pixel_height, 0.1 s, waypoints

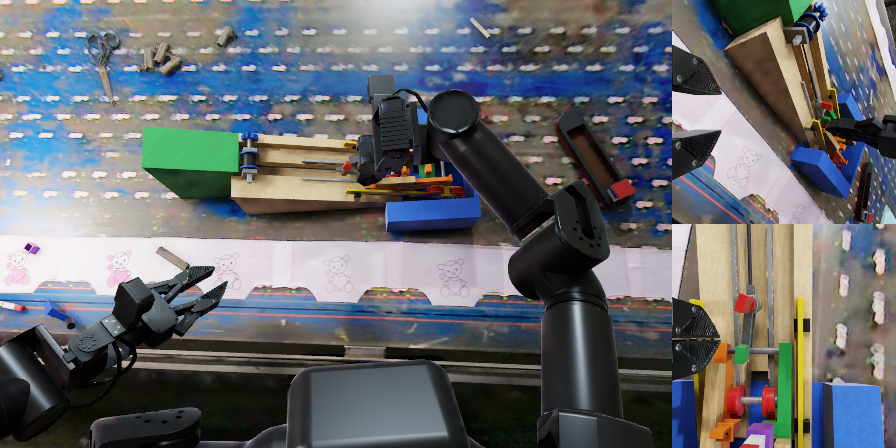R -4 988 343, -18 98 -1, 98 18 4, 0. L -286 899 121, 55 64 53, 69 1 -72, 32. Camera 1102, -7 97 24, 100 7 0

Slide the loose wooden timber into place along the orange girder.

R367179114500500500500 L214281203500499500501
